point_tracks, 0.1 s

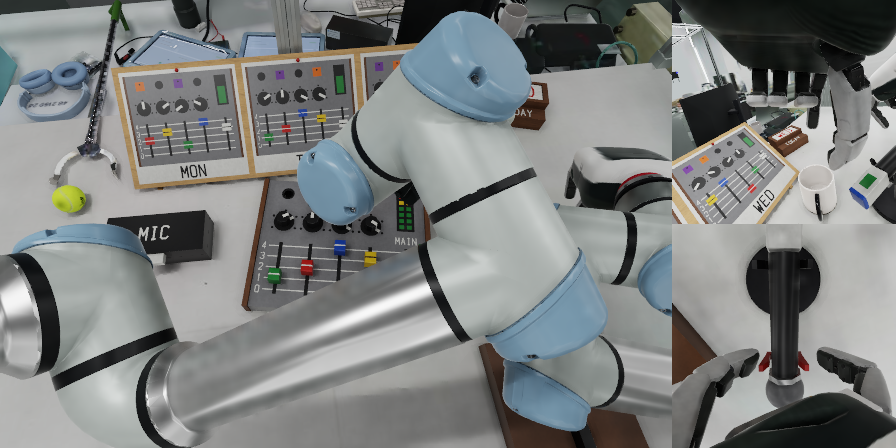R 428 -27 664, 19 51 84, 34 -84 43, 49, tips 29 100 208, 31 162 208, 11 102 144, -14 105 142, -31 108 141. L 212 -110 616, 13 30 94, 61 -78 17, 60, tips -32 87 216, -35 159 216, -14 98 148, 10 103 143, 26 109 141. Camera 779, 0 -46 -89
0: (598.0, 167.5, 0.563)
1: (569.5, 225.2, 0.649)
2: (571.9, 194.1, 0.678)
3: (0.029, 0.100, 0.208)
4: (0.031, 0.162, 0.208)
5: (0.011, 0.102, 0.144)
6: (-0.014, 0.105, 0.142)
7: (-0.031, 0.108, 0.141)
10: (478.4, 117.7, 0.503)
11: (474.0, 141.4, 0.623)
12: (448.2, 176.5, 0.610)
13: (-0.032, 0.087, 0.216)
14: (-0.035, 0.159, 0.216)
15: (-0.014, 0.098, 0.148)
16: (0.010, 0.103, 0.143)
17: (0.026, 0.109, 0.141)

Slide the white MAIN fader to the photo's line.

0: (599.9, 165.5, 0.558)
1: (571.0, 225.9, 0.643)
2: (573.6, 190.9, 0.676)
4: (0.031, 0.161, 0.208)
10: (478.5, 117.7, 0.503)
11: (475.0, 140.1, 0.623)
12: (447.4, 177.7, 0.609)
